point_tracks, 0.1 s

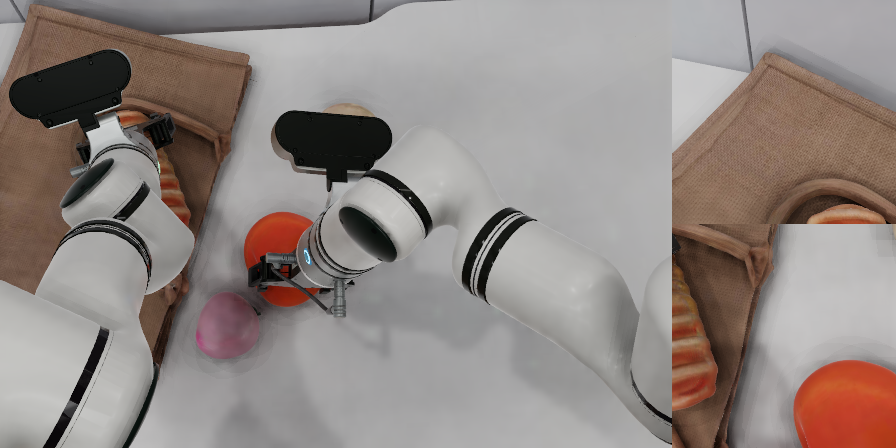R -40 57 915, -25 23 94, 97 5 25, 56. L -215 -92 949, -20 -27 94, 94 -34 11, 59. Camera 932, 0 -30 -95
0: (324.7, 258.0, 0.802)
1: (257.2, 280.1, 0.906)
2: (332.8, 282.8, 0.925)
10: (124.9, 157.9, 0.836)
11: (162.9, 122.0, 0.953)
12: (89.1, 147.1, 0.944)

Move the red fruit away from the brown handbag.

0: (325.6, 255.2, 0.799)
1: (278.1, 278.5, 0.907)
2: (314.2, 279.7, 0.916)
10: (121.8, 148.1, 0.824)
11: (161.0, 112.2, 0.941)
12: (85.6, 137.4, 0.932)
